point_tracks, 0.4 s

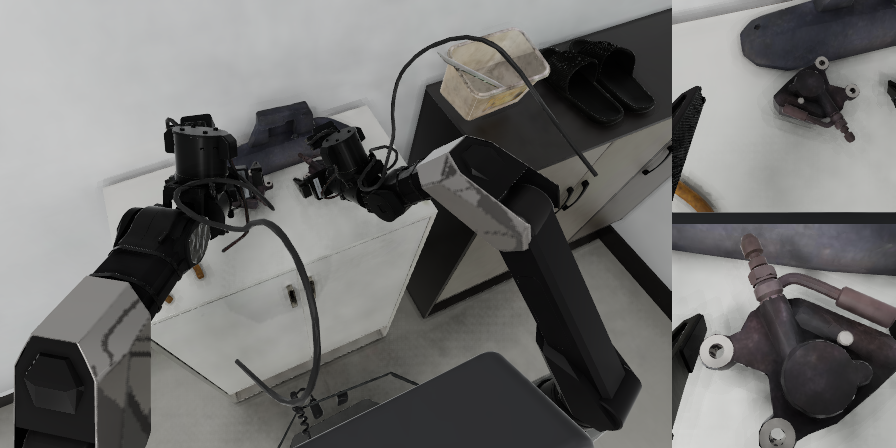R -30 -108 812, -44 -30 85, 84 -46 28, 106. L -184 -84 651, -14 -40 91, 99 -15 8, 106. Camera 670, 0 -51 -86
0: (349.3, 182.2, 0.710)
1: (293.3, 183.2, 0.794)
2: (347.5, 156.3, 0.829)
10: (209.4, 196.7, 0.542)
11: (259.9, 165.9, 0.656)
12: (180.0, 176.9, 0.645)

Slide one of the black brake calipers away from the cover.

0: (349.4, 181.4, 0.709)
1: (302.3, 177.9, 0.799)
2: (339.0, 159.7, 0.823)
10: (209.4, 196.7, 0.542)
11: (259.8, 165.8, 0.656)
12: (179.9, 176.8, 0.645)
